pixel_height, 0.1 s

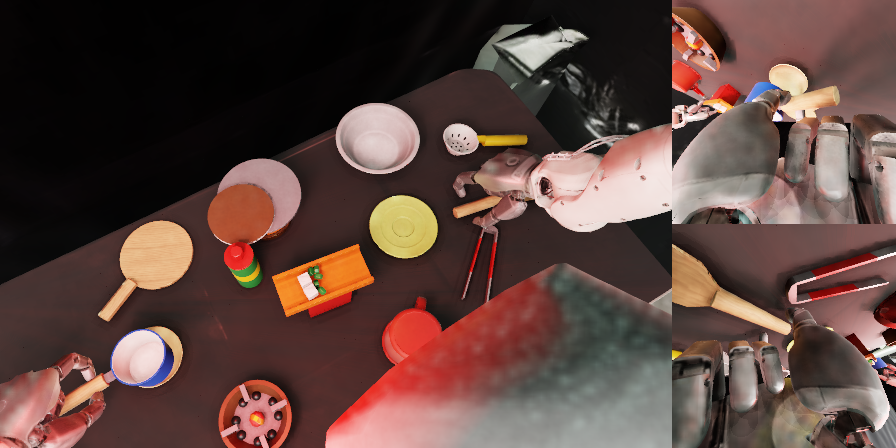R 260 801 383, -18 98 -8, 34 -2 -94, 48, tips -49 -69 201, -45 -126 200, -23 -78 100, -3 -80 92, 15 -86 82. L -343 707 52, 25 95 18, -61 0 79, 15, tips -39 89 191, -40 115 194, -19 78 98, 0 79 92, 19 85 82. Camera 817, 0 92 40, 100 0 0

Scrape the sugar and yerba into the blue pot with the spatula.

R473208014499500501454t507484494i507518495m500500500 L095388110500500500485t500500500i500500500m500500500r500500500
